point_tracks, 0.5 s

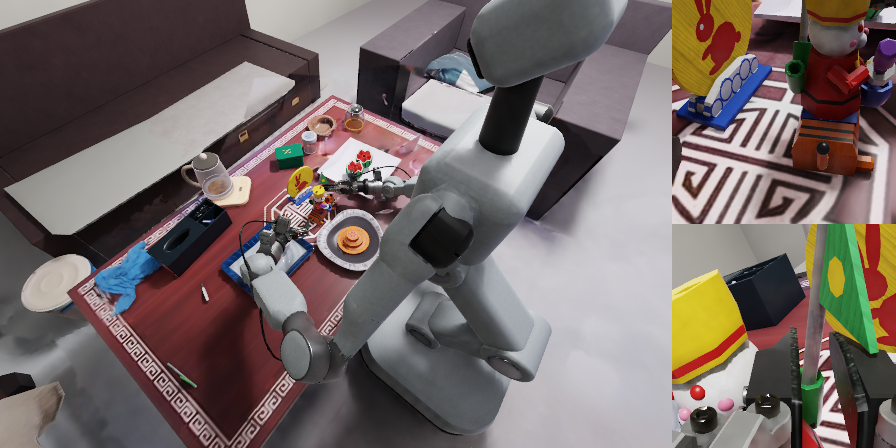R -57 -151 1213, -100 3 -1, -3 -52 85, 17. L -147 -24 1102, 29 -52 80, 95 24 -18, 96. Camera 1035, 0 -56 -83
0: (351.0, 187.1, 1.215)
1: (322.3, 189.6, 1.197)
2: (322.4, 185.9, 1.229)
10: (283.5, 235.2, 1.005)
11: (311.5, 221.4, 1.091)
12: (283.1, 214.2, 1.112)

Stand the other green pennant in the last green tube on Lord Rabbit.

0: (361.2, 185.3, 1.208)
1: (332.4, 187.8, 1.189)
2: (332.2, 184.0, 1.222)
10: (275.8, 252.1, 0.962)
11: (301.8, 233.7, 1.056)
12: (270.9, 230.7, 1.069)
